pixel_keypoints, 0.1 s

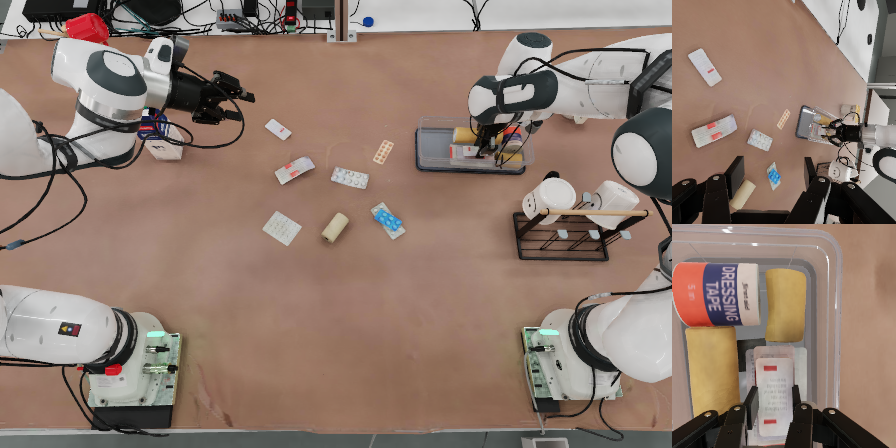R 406 -211 1135, 1 48 88, -5 88 -48, 35. L -207 -263 906, 75 3 66, 60 -45 -66, 62. Camera 1038, -2 -36 -93

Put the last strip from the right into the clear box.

R657345499642386492644395506 L357307500416310503402342498
